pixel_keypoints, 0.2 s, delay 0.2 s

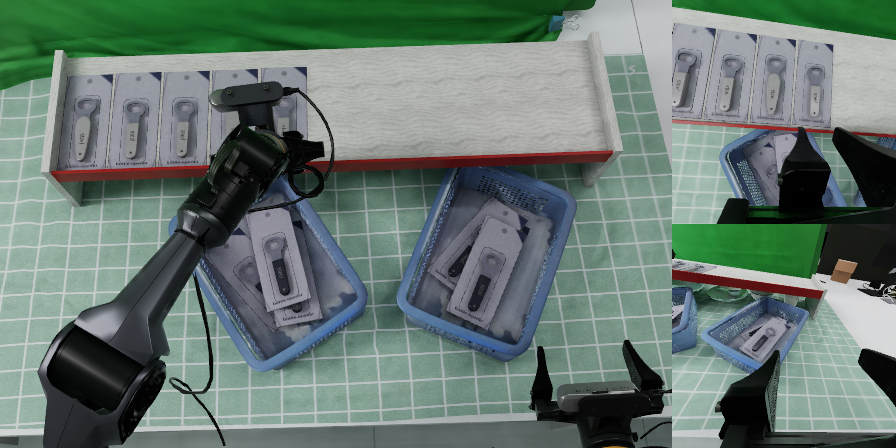R 317 168 881, 2 -73 69, 99 -10 -14, 100. L -85 -97 949, 2 -12 99, 99 -12 -4, 39. Camera 1024, 0 -35 -94

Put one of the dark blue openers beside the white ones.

R770829500699701500795691500 L425486481460462482416476484
